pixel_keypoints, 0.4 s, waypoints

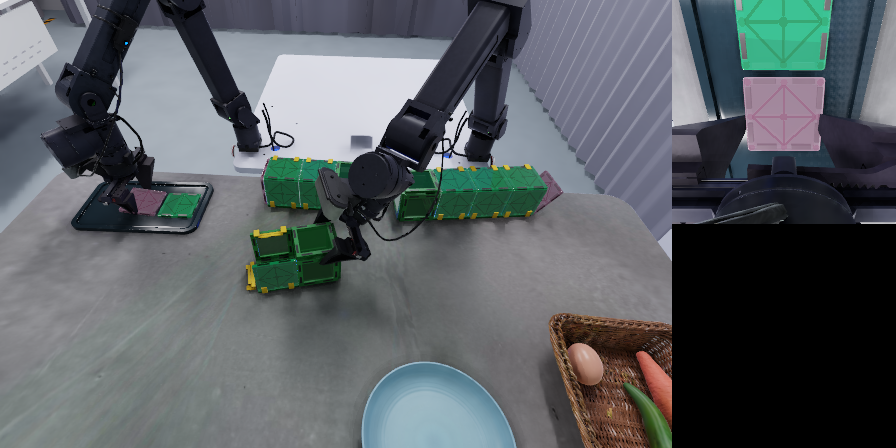R -435 -53 784, -1 68 73, -4 73 -68, 70. L -27 31 634, -67 59 44, 19 72 -67, 81. Camera 560, 1 -69 -73

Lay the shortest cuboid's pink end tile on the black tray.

R282398501312448492299481509 L532463500489548518482505484
